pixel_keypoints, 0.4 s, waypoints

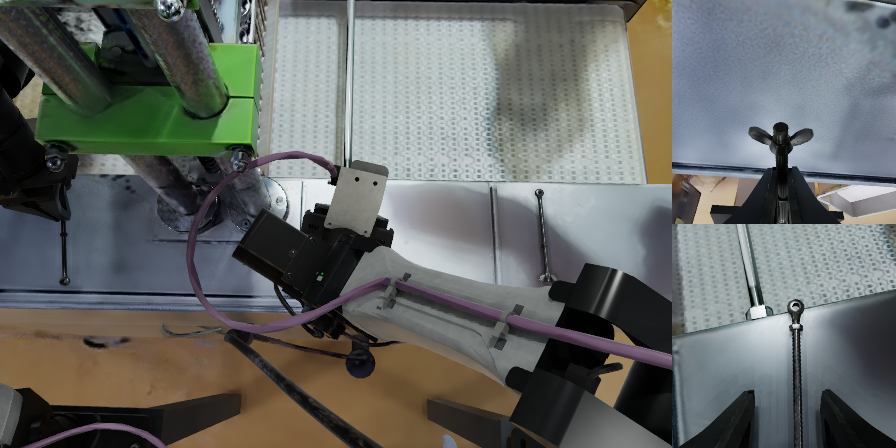R 21 -8 694, 15 -41 90, 97 23 -6, 34. L -336 -15 667, 6 58 81, 99 -14 3, 5. Camera 696, 0 -26 -97

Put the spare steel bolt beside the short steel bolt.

R507564543502495537538506537 L172378500234480500217484500
